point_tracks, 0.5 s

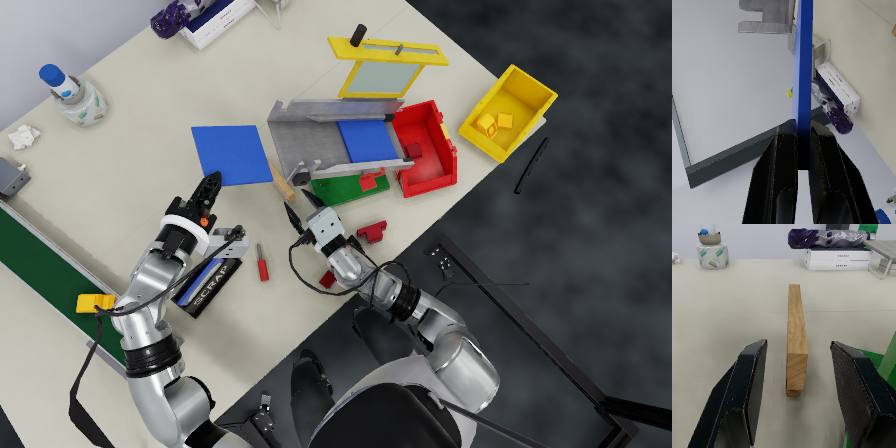R -73 -44 777, -62 -75 23, 78 -60 16, 37. L -179 -66 615, 29 -78 55, -43 41 81, 6. Camera 823, 0 -26 -96
0: (336.7, 249.3, 0.750)
1: (284.7, 209.4, 0.772)
2: (309.0, 191.4, 0.781)
10: (174.8, 245.0, 0.549)
11: (213.8, 183.5, 0.625)
12: (217.2, 174.9, 0.605)

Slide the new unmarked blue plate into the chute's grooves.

0: (336.8, 249.3, 0.750)
1: (284.6, 209.6, 0.772)
2: (309.3, 191.3, 0.782)
10: (182.3, 238.7, 0.543)
11: (221.0, 174.9, 0.614)
12: (223.8, 168.3, 0.598)
